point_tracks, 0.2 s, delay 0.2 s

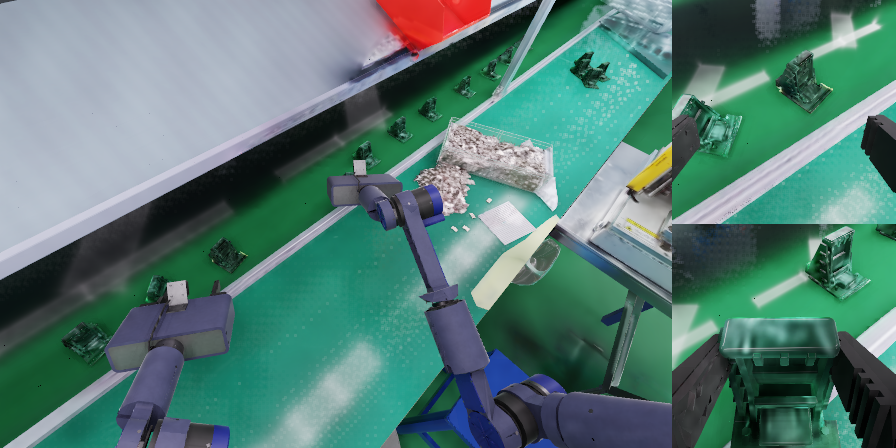R 44 -112 797, -14 -35 93, 99 -6 13, 40. L -251 118 564, -19 -34 92, 98 -12 16, 72. Base. Head -8 55. Camera 678, 6 -57 -82
0: (364.5, 190.9, 0.686)
1: (341.8, 179.4, 0.793)
2: (365.5, 178.3, 0.801)
10: (174.9, 336.3, 0.453)
11: (220.8, 286.9, 0.571)
12: (165.7, 295.0, 0.557)
base: (0.000, 0.000, 0.000)
head: (-0.139, 0.958)

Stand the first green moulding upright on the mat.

0: (414.6, 201.7, 0.678)
1: (387.7, 188.7, 0.787)
2: (406.6, 187.8, 0.792)
10: (175.1, 336.1, 0.453)
11: (220.8, 286.8, 0.571)
12: (166.0, 294.9, 0.557)
head: (-0.139, 0.956)
